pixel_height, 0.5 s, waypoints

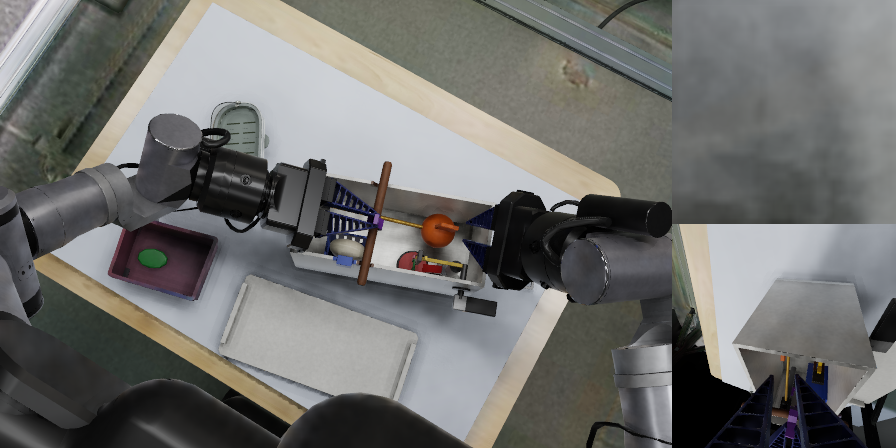R 185 963 181, -33 90 30, -18 25 -95, 23. L 48 956 198, 92 34 -18, 18 1 98, 13. Camera 1125, 0 98 20, 100 0 0

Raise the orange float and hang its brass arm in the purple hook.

R456230123499499500501 L367218165501499502487
